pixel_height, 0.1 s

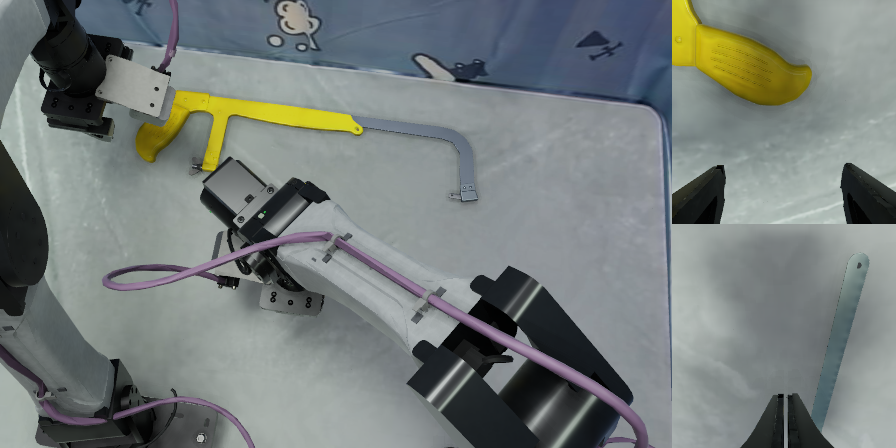R -43 756 152, -1 100 2, 16 -1 99, 2. L -276 701 351, 0 100 -1, -17 -1 -99, 57. Camera 800, 0 96 28, 100 0 0

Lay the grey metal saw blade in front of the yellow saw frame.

R307281044500500500501 L110112099500500500501
